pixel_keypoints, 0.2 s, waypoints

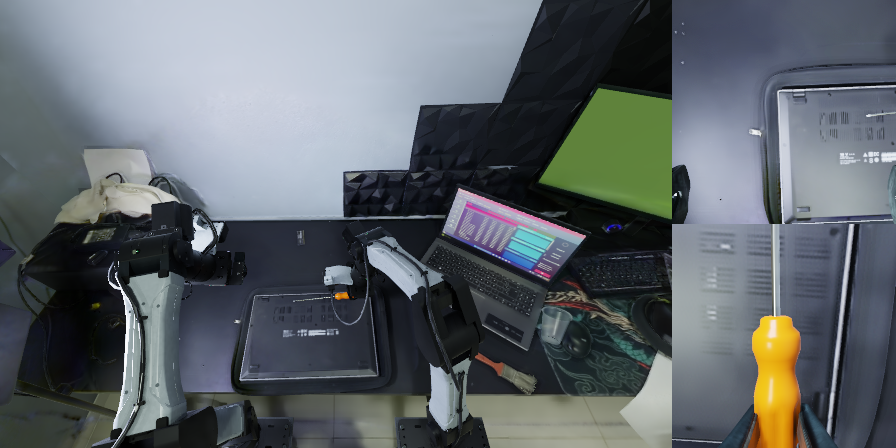R 48 203 836, -21 68 71, -9 -73 68, 19. L -259 107 654, 6 24 97, 100 -2 -5, 98. Camera 852, -3 -66 -75

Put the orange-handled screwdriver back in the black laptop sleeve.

R540563505527599517526590502 L359562500
